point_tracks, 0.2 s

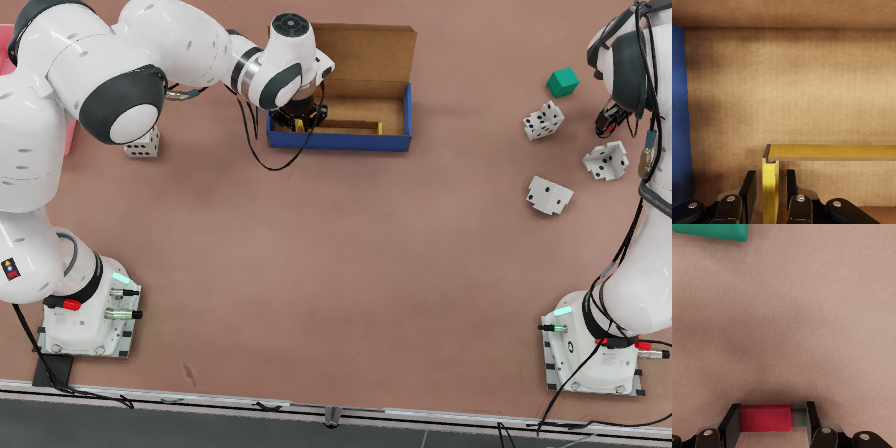R 682 -245 1374, -1 40 92, 88 -44 20, 52. L -87 -228 1336, -1 39 92, 100 2 0, 26. Camera 1166, 2 -39 -92
0: (633.6, 96.6, 1.264)
1: (598.0, 131.6, 1.367)
2: (620.5, 120.1, 1.381)
10: (297.3, 100.6, 1.225)
11: (309.6, 130.2, 1.336)
12: (290.7, 129.8, 1.336)

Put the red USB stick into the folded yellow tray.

0: (634.0, 96.5, 1.262)
1: (604.5, 128.3, 1.369)
2: (614.5, 123.3, 1.375)
